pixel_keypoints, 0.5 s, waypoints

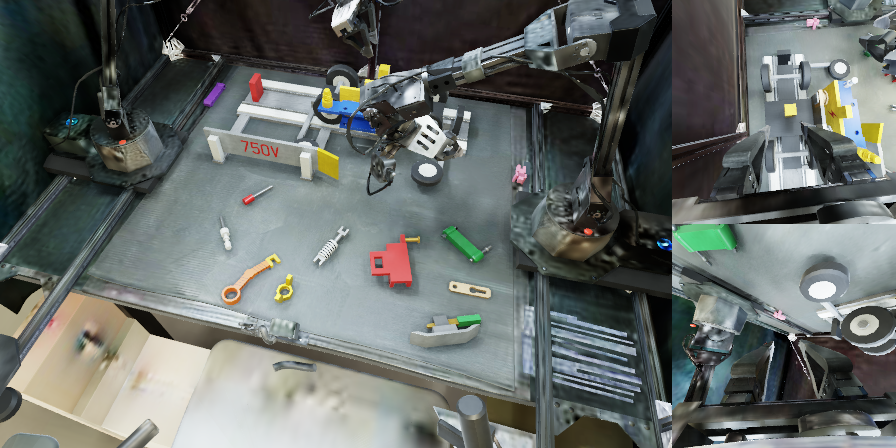R 223 -148 819, 74 25 62, -41 -57 71, 38. L 79 -393 930, 58 58 58, -24 79 -56, 46. Camera 708, -1 -59 -81

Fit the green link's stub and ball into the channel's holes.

R588346493639402470610410483 L506172500533257500539235497
